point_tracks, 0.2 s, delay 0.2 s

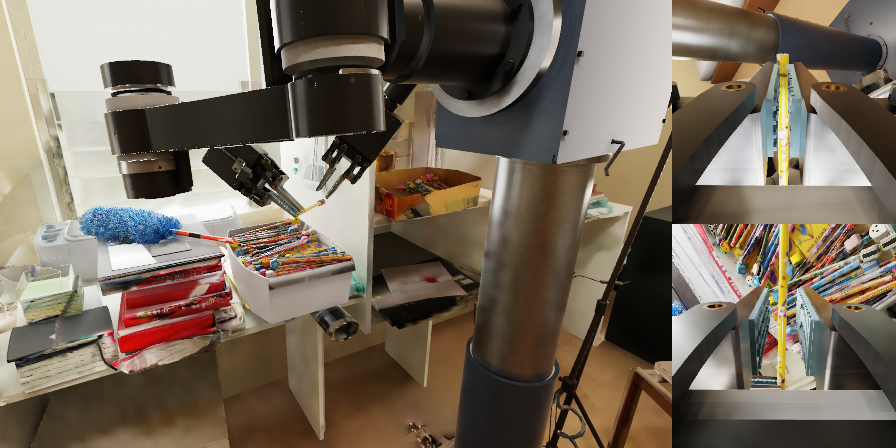R -20 -77 820, -55 71 43, 78 63 -4, 17. L -82 -31 755, 76 65 -8, -60 74 29, 5. Camera 517, 0 -95 -33
0: (359.5, 142.9, 0.768)
1: (320.2, 182.6, 0.821)
2: (333.5, 193.4, 0.819)
10: (249.1, 169.7, 0.765)
11: (290.7, 213.1, 0.758)
12: (297.9, 203.6, 0.751)

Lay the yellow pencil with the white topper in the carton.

0: (356.4, 144.5, 0.761)
1: (316.8, 184.4, 0.813)
2: (330.0, 195.3, 0.811)
10: (249.1, 169.7, 0.765)
11: (291.1, 212.6, 0.758)
12: (297.4, 204.2, 0.751)
